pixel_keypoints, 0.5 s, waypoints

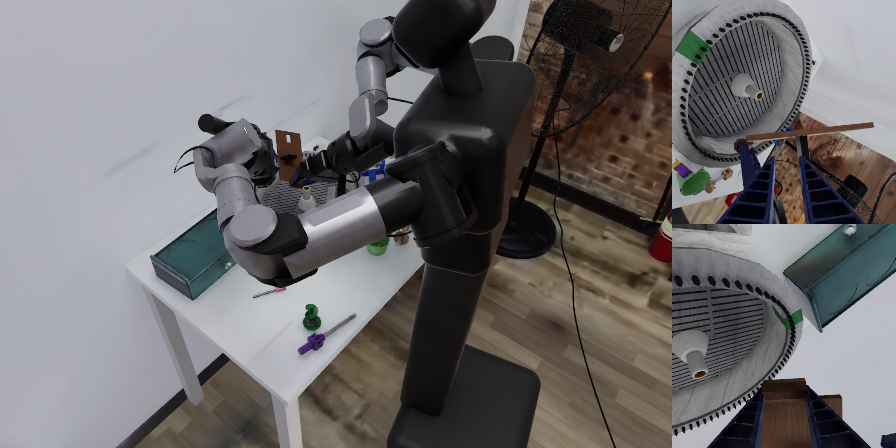R -98 -104 1315, -64 40 66, -72 -2 -69, 34. L -149 -150 1256, 18 -2 98, -9 -100 0, 23. Camera 1044, 1 -72 -70

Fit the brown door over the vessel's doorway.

R485419506457448495452448512 L424402500439399500441420500
